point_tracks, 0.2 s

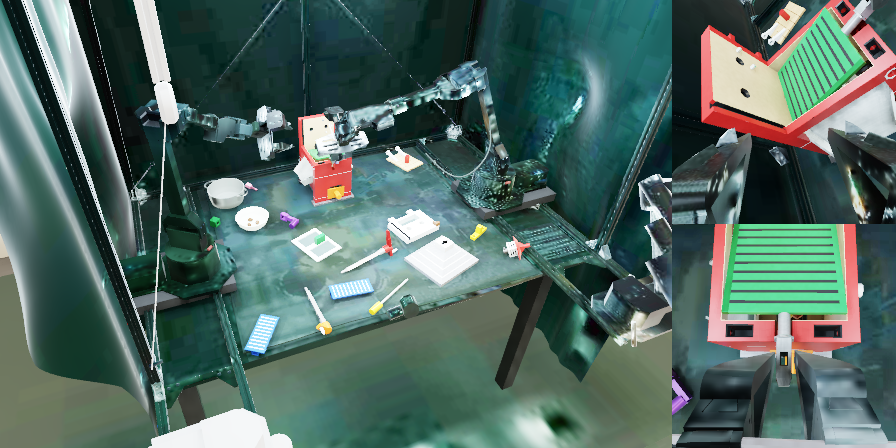R 0 -195 1489, -23 35 91, 93 -21 31, 11. L -146 -262 1504, 76 3 65, 11 98 -18, 55. Camera 936, 0 -78 -62
0: (345.7, 139.3, 1.380)
1: (331.1, 160.1, 1.484)
2: (340.6, 158.3, 1.494)
10: (254.0, 132.0, 1.426)
11: (289.3, 149.9, 1.497)
12: (287.1, 126.5, 1.510)

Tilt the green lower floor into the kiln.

0: (345.9, 140.5, 1.380)
1: (333.1, 161.3, 1.485)
2: (339.2, 160.1, 1.492)
